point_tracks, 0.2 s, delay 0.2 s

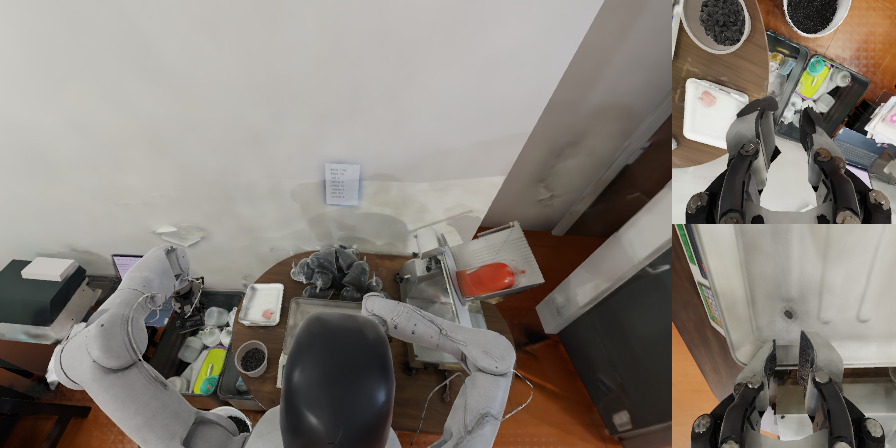R 85 432 1056, -14 68 72, 9 -72 69, 19. L -456 317 950, 8 85 53, -92 26 -28, 18. Camera 1214, 2 -69 -72
0: (366.7, 329.1, 0.969)
1: (359.3, 348.3, 1.042)
2: (359.6, 337.6, 1.069)
10: (183.7, 294.6, 0.887)
11: (190.6, 322.9, 0.945)
12: (202.9, 318.8, 0.956)

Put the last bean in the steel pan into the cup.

0: (365.0, 329.4, 0.975)
1: (357.8, 348.5, 1.047)
2: (358.1, 337.9, 1.074)
10: (183.7, 294.6, 0.887)
11: (190.4, 323.0, 0.945)
12: (203.1, 318.7, 0.956)
